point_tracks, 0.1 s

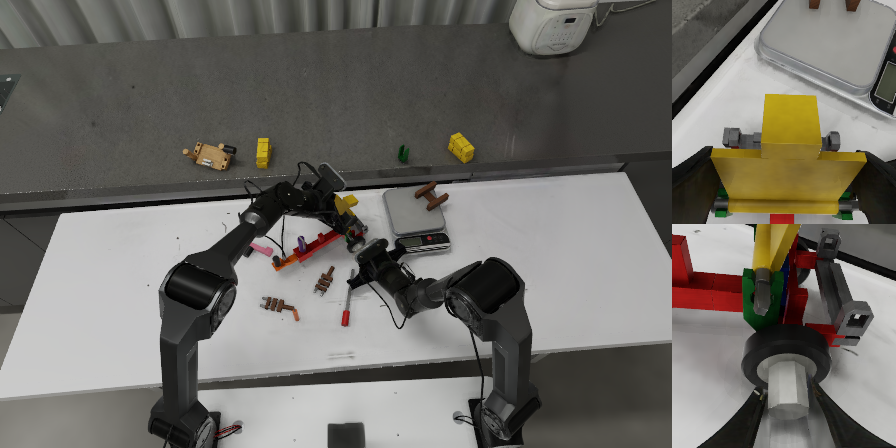R 67 73 1030, -42 -36 84, 81 -56 16, 20. L 16 -33 984, 59 6 80, 56 69 -46, 74. Camera 933, -2 -53 -85
0: (387.6, 275.3, 0.929)
1: (356.4, 257.6, 1.026)
2: (369.0, 248.6, 1.033)
10: (310.3, 205.7, 0.888)
11: (353.8, 223.7, 0.962)
12: (331.7, 197.4, 1.006)

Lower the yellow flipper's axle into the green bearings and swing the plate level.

0: (387.3, 275.4, 0.928)
1: (358.6, 255.4, 1.026)
2: (364.9, 250.7, 1.029)
10: (312.0, 206.6, 0.890)
11: (349.0, 220.0, 0.976)
12: (336.5, 204.9, 1.001)
